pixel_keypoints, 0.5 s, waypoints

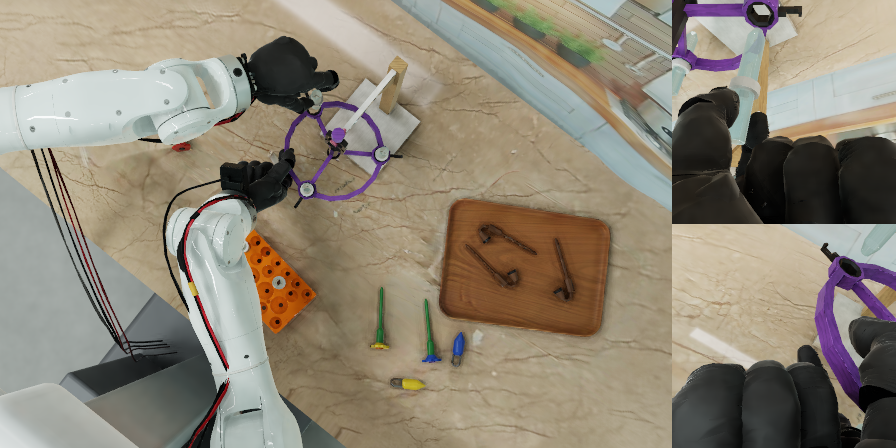R -87 -120 1205, 59 -79 14, 21 -1 -98, 32, tips -32 -113 188, -12 -159 201, -24 -119 109, -11 -114 98, 0 -120 88. L -28 -198 1102, 37 33 87, 61 -79 5, 12, tips -33 141 198, -28 154 190, -32 128 106, -16 126 95, -5 130 83. Camera 1292, 0 -11 -99

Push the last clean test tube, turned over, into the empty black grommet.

R409471500451389487454387514t509492497i506514492 L449248500487304500478319500t500500500i500500500
